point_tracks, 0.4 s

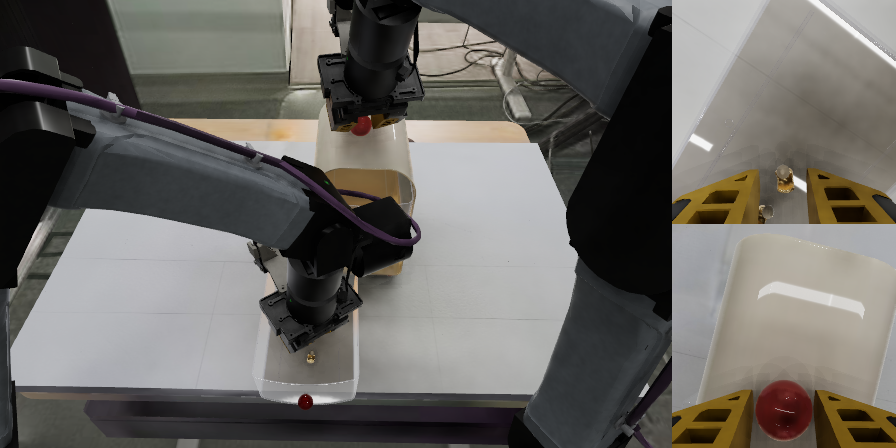R 29 -125 569, -8 32 94, 98 -15 13, 27. L -36 138 607, -10 58 81, 83 -40 39, 20. Camera 559, 0 -68 -73
0: (376.2, 53.4, 0.456)
1: (341.5, 122.1, 0.566)
2: (379.3, 117.5, 0.572)
10: (313.1, 287.5, 0.510)
11: (320.7, 324.3, 0.614)
12: (294.2, 339.4, 0.599)

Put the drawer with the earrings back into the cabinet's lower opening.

0: (374.4, 56.1, 0.457)
1: (351.4, 123.2, 0.569)
2: (367.6, 121.3, 0.571)
10: (308.4, 272.2, 0.454)
11: (324.7, 307.9, 0.563)
12: (286.5, 328.0, 0.547)
